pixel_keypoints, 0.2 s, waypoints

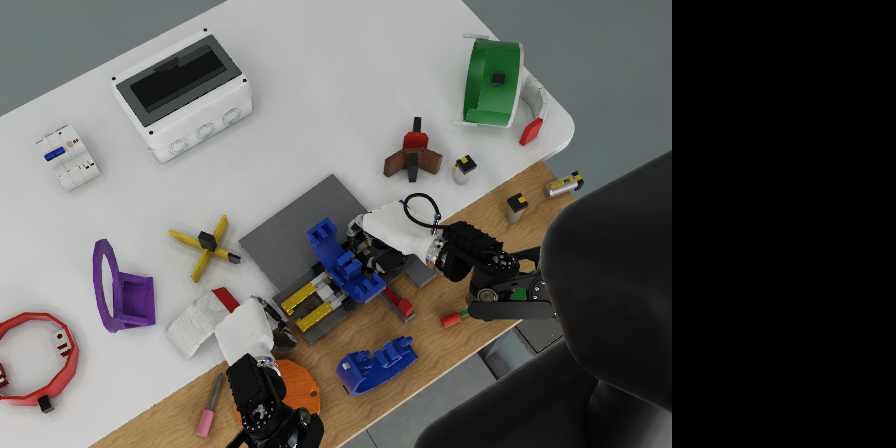R 33 50 1231, -74 60 29, -63 -78 2, 5, tips -108 121 149, -121 155 165, -106 114 121, -122 112 104, -143 110 95. L -85 148 1214, 56 -18 81, -64 -71 28, 1, tips 49 123 185, 51 162 195, 52 125 145, 71 130 131, 93 133 126. Camera 1173, 0 -42 -91

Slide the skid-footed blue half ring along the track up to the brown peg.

R579479500525555500517540500t500500500i500500500 L398674501445629501455648500
